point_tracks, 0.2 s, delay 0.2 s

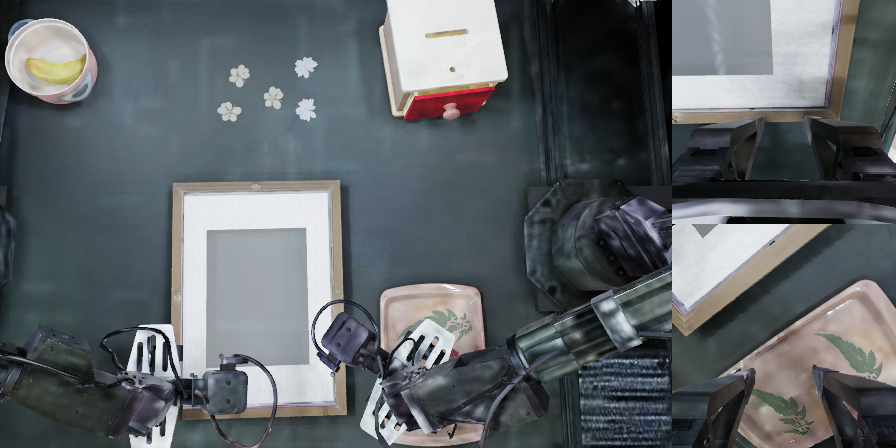R 85 198 733, -2 13 99, 56 -82 12, 46. L -223 208 741, -3 16 99, 2 99 -16, 37. Camera 810, 4 -14 -99
0: (414.3, 386.3, 0.614)
1: (385.9, 392.6, 0.729)
2: (412.9, 350.7, 0.737)
10: (143.1, 390.4, 0.622)
11: (170.8, 399.4, 0.736)
12: (171.9, 356.1, 0.745)

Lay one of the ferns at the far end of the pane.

0: (451.2, 420.1, 0.609)
1: (422.8, 428.1, 0.723)
2: (435.6, 374.2, 0.733)
10: (144.2, 389.3, 0.625)
11: (170.8, 398.1, 0.739)
12: (171.7, 355.4, 0.748)
